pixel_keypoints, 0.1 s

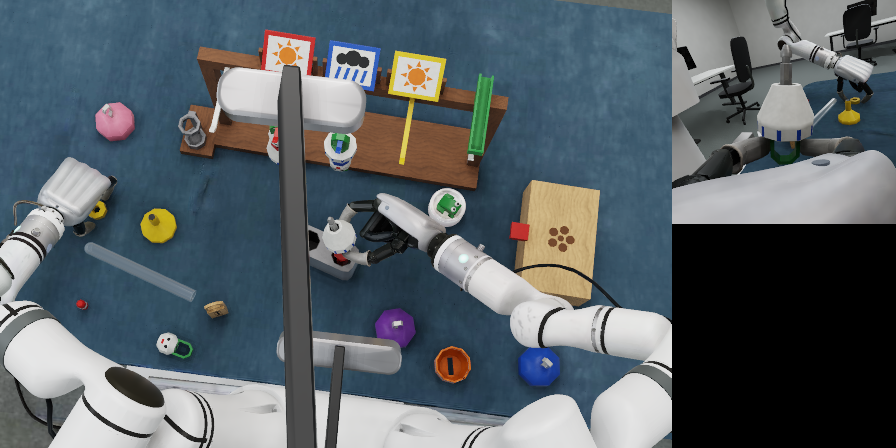R 12 29 1217, -94 33 7, -25 -84 48, 25, tips -1 94 124, -16 117 151, -14 79 81, -30 80 71, -46 83 61. L -399 -23 1398, 16 33 93, 39 -89 24, 43, tips 1 86 130, 20 125 149, 18 80 81, 34 81 71, 54 79 71. Camera 1354, 0 -26 -97

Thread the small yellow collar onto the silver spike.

R586490500510539505506521495t500500500i500499500 L230440501271457500255503501
